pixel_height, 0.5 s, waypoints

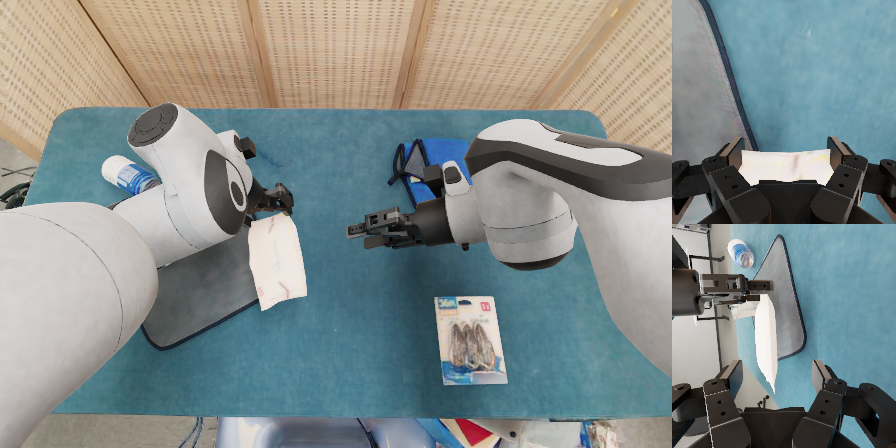R 53 608 210, -87 50 -3, 50 87 1, 62. L -129 678 275, 26 97 3, 94 -26 20, 74. Camera 773, 1 93 36, 100 -1 0

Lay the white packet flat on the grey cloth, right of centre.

R299239162500501500500 L261203115506521471481
